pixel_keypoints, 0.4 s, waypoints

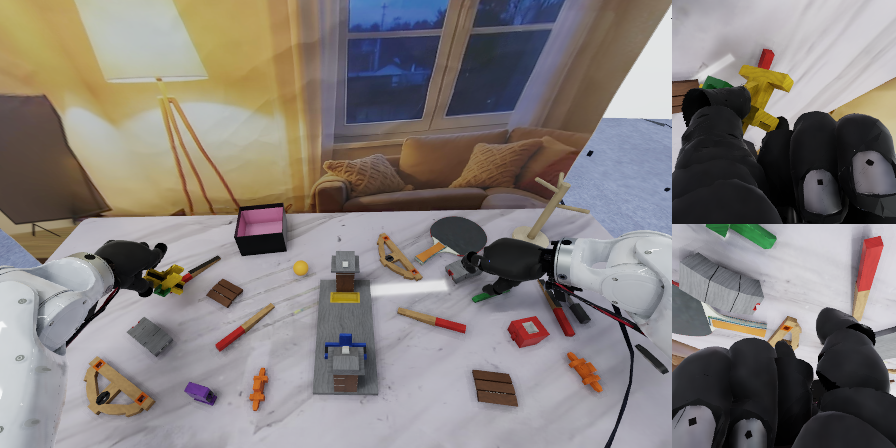R 304 115 606, -22 73 65, 28 69 -67, 33, tips -59 -109 191, -47 -152 203, -50 -116 104, -25 -109 113, -14 -106 107. L -385 105 598, 5 55 83, -25 -80 54, 28, tips -22 118 209, -8 143 207, -23 116 122, -2 109 119, 11 106 112. Camera 619, -2 -72 -69

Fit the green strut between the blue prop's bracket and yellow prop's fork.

R686526571655569565669593575t501499500i502504498 L321540496372569478371583502t500500500i500501500
